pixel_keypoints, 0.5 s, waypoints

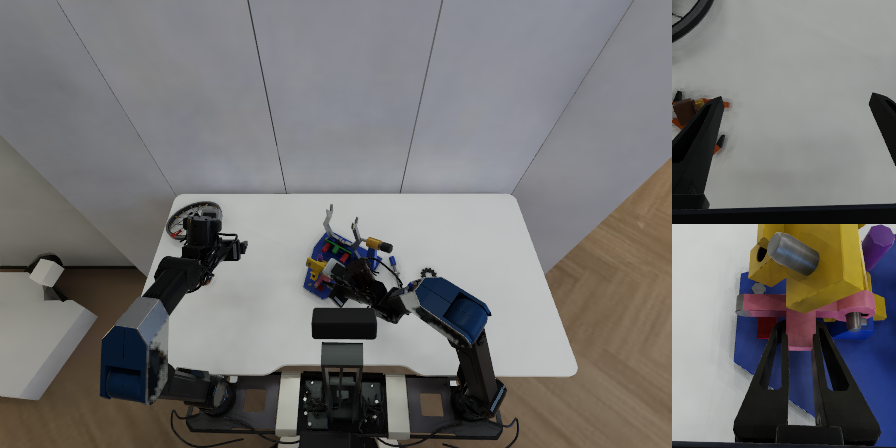R -22 160 986, -66 -8 75, 54 -75 39, 16. L -286 52 913, 2 -17 99, 100 -1 -2, 95. Camera 951, -1 -57 -82

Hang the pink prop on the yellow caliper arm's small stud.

R520608506493588516497578504 L375547500415529500368530500
